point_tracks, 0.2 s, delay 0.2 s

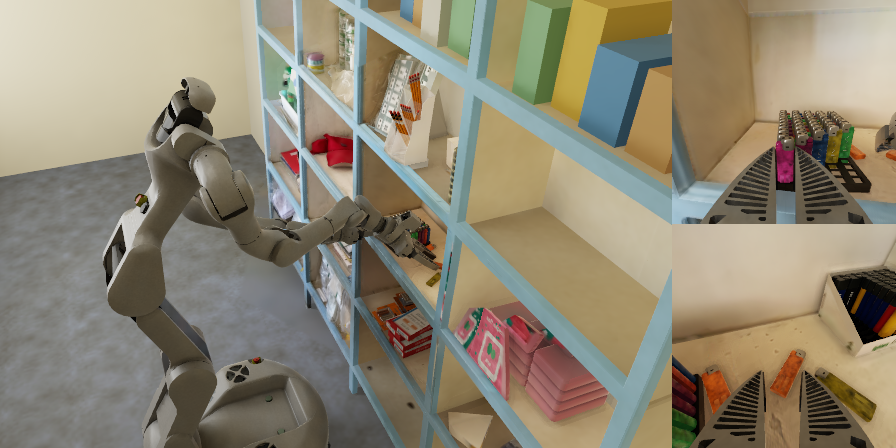R 326 125 2031, 77 50 40, 6 56 -83, 48. L 154 8 2135, 86 -9 51, 48 48 -73, 22. Base. Camera 1269, 0 -83 -56
0: (407.4, 243.8, 1.983)
1: (431.2, 255.3, 2.059)
2: (435.1, 267.7, 2.003)
10: (351.0, 229.4, 2.074)
11: (382.9, 229.2, 2.120)
12: (376.5, 223.5, 2.150)
base: (0.000, 0.000, 0.000)

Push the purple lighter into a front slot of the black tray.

0: (407.3, 243.8, 1.984)
1: (431.9, 258.2, 2.047)
2: (433.9, 264.5, 2.018)
10: (351.1, 229.6, 2.073)
11: (383.9, 230.3, 2.115)
12: (375.7, 222.8, 2.155)
